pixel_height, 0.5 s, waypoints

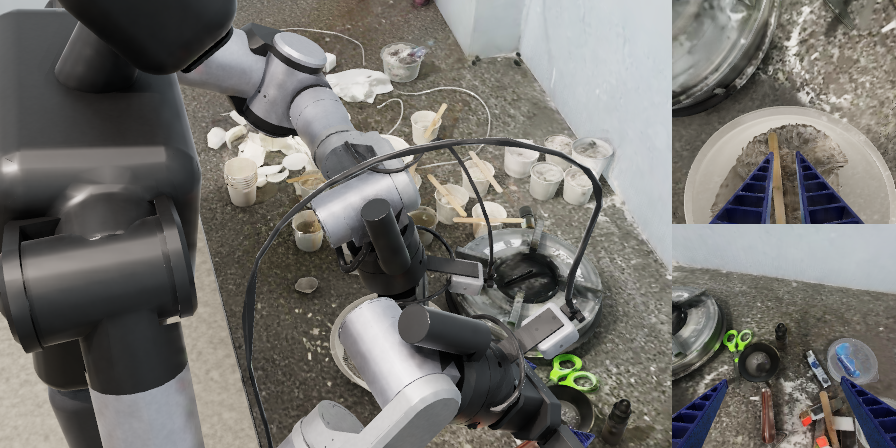R 251 799 538, 72 60 35, 45 -1 -89, 103. L 119 933 724, 34 94 -1, -7 1 -100, 23. Camera 979, 0 70 72, 100 0 0

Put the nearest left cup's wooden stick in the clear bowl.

R558400180500500500500 L413298093499493502501
